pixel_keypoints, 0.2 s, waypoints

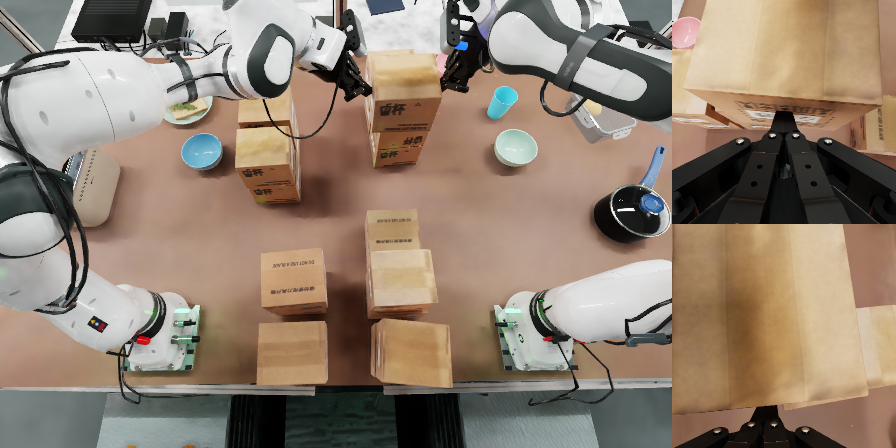R 242 -318 778, -28 21 94, 4 -97 23, 0. L 71 -312 785, 64 15 75, 13 94 -30, 1. Camera 1025, -1 -36 -93

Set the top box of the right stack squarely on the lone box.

R630266470594322472594311472 L506284466540325471539317468
